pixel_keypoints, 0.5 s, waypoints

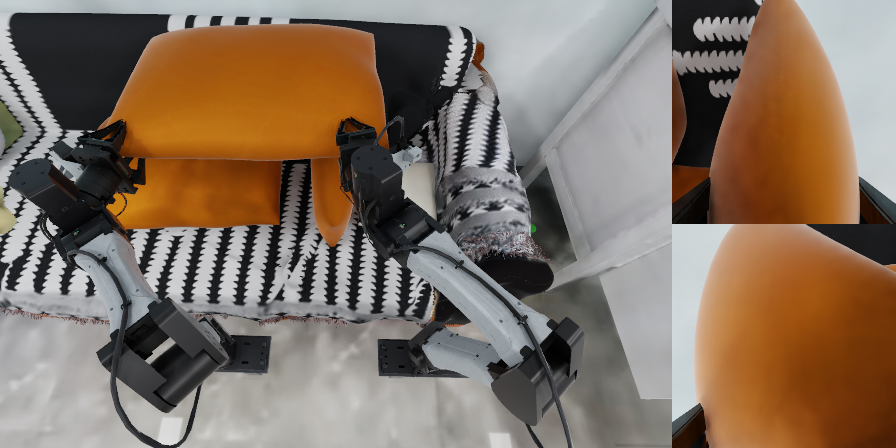R 25 -163 651, -20 -78 59, 8 59 80, 70. L -389 -159 652, 19 -84 51, -1 -53 -85, 64. Camera 849, 2 -46 -89

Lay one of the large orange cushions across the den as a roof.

R658462449630368466624400425 L379460489398367505404391457
